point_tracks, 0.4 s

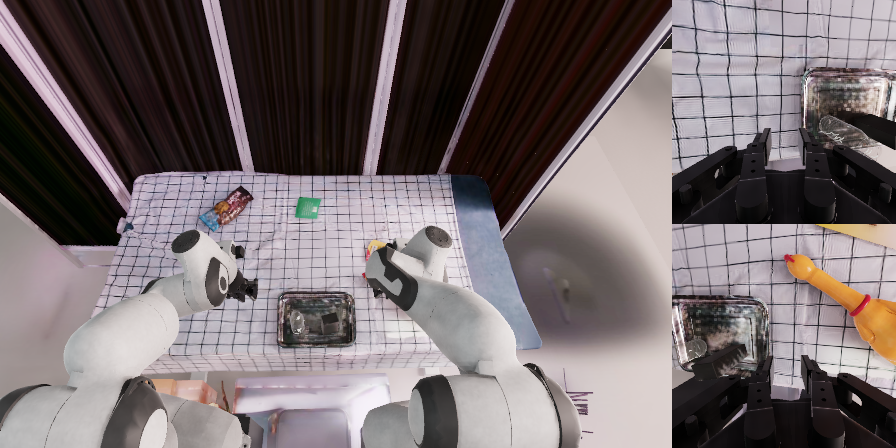R 140 205 1151, -29 54 79, 96 13 26, 28. L -258 210 1135, 23 53 82, 97 -16 -17, 28. Camera 1237, 3 -55 -84
0: (400.8, 275.9, 1.057)
1: (376.1, 293.0, 1.145)
2: (391.2, 294.3, 1.158)
10: (228.1, 279.4, 1.037)
11: (254.7, 295.4, 1.131)
12: (239.3, 297.5, 1.139)

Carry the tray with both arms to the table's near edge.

done
